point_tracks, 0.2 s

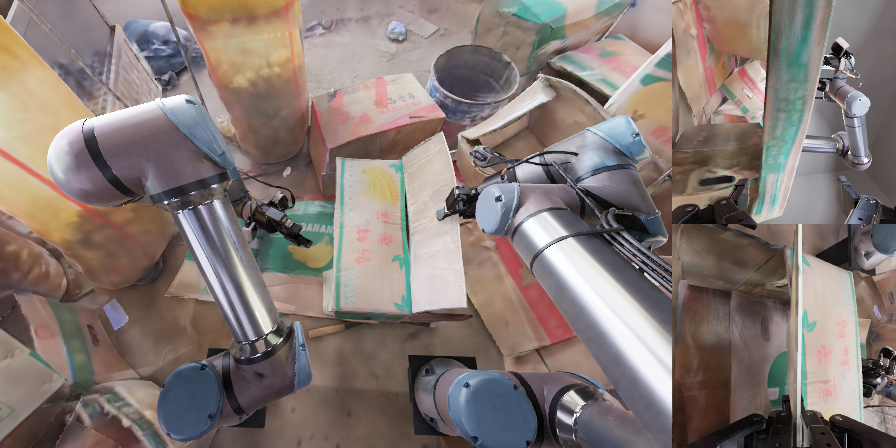R 246 -21 629, -56 32 76, -82 -29 -49, 5. L -83 37 740, 81 37 -47, -25 -51 -83, 80. Camera 945, -1 -42 -91
0: (495.7, 193.4, 0.538)
1: (446.5, 216.3, 0.635)
2: (439.6, 213.0, 0.623)
10: (274.0, 221.7, 0.795)
11: (298.5, 228.7, 0.698)
12: (311.1, 246.0, 0.781)

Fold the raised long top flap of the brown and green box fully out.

0: (495.8, 193.4, 0.538)
1: (445.9, 216.0, 0.634)
2: (440.4, 213.4, 0.624)
10: (281.9, 224.2, 0.814)
11: (299.7, 233.5, 0.706)
12: (316.6, 248.8, 0.785)
